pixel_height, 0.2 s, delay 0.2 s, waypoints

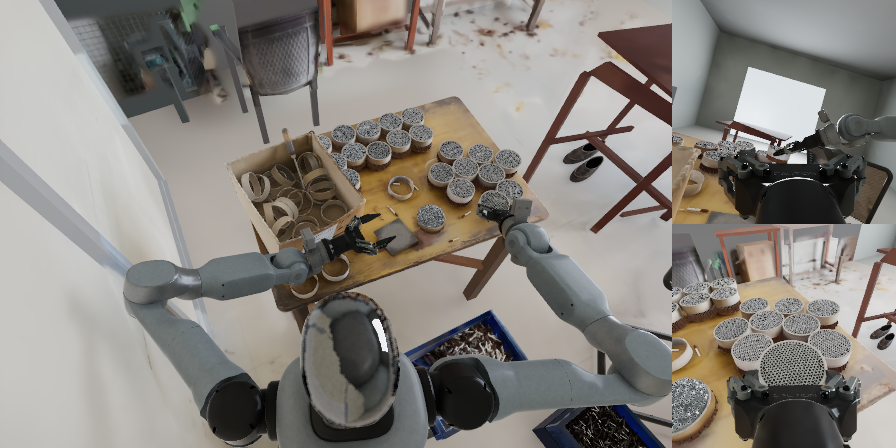R 474 1067 722, 6 61 79, 99 2 -10, 87. L 121 955 585, 92 -8 38, 34 -27 -90, 100. Camera 1159, -2 85 53, 100 3 0

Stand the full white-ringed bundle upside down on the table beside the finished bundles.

R492211054498500497475 L388225204500500500501
